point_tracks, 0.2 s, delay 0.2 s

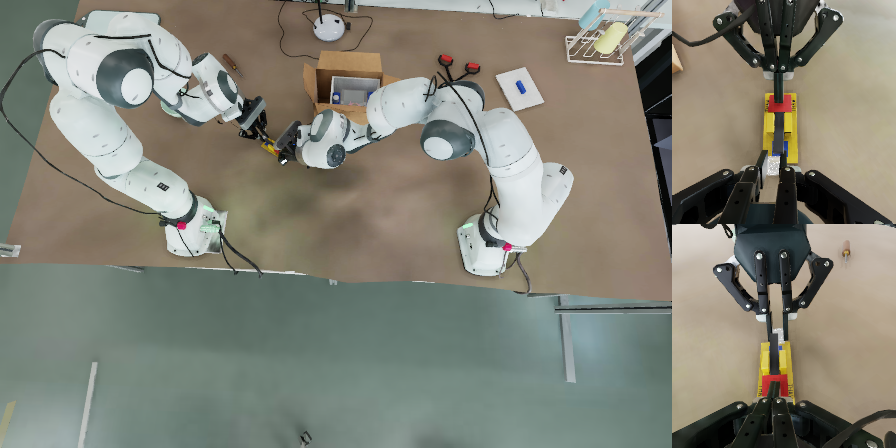R -207 -282 1287, -60 -22 77, 57 -79 21, 0. L -276 -332 1295, 38 46 80, -55 81 -21, 17. Camera 1201, 1 -26 -97
0: (297.6, 151.5, 1.194)
1: (279.9, 151.6, 1.285)
2: (283.1, 147.7, 1.289)
10: (245.0, 114.4, 1.199)
11: (260.8, 140.8, 1.291)
12: (266.5, 133.5, 1.299)

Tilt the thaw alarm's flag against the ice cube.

0: (298.3, 151.9, 1.197)
1: (280.8, 152.4, 1.288)
2: (284.0, 148.4, 1.293)
10: (247.9, 118.2, 1.203)
11: (264.5, 142.8, 1.296)
12: (267.7, 138.9, 1.301)
